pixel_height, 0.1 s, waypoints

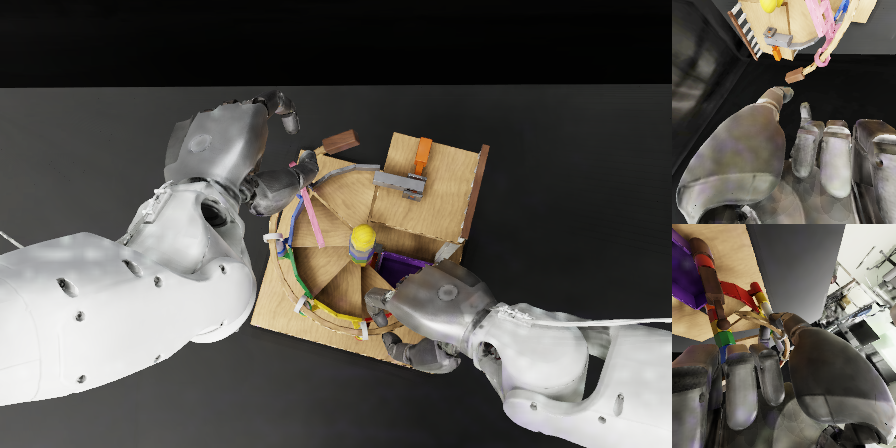R 54 884 54, -39 91 -15, 32 -2 -95, 6, tips -43 -87 191, -41 -98 190, -26 -77 96, -8 -80 90, 10 -86 79. L -37 719 231, 49 83 26, -46 0 89, 22, tips -46 79 193, -44 109 193, -25 79 99, -6 81 93, 14 87 84. Camera 1030, 0 98 20, 100 0 0

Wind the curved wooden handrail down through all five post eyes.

R382330146500500499494t500500500r500500500l500500500 L298141314499501500503t500501500m500500500
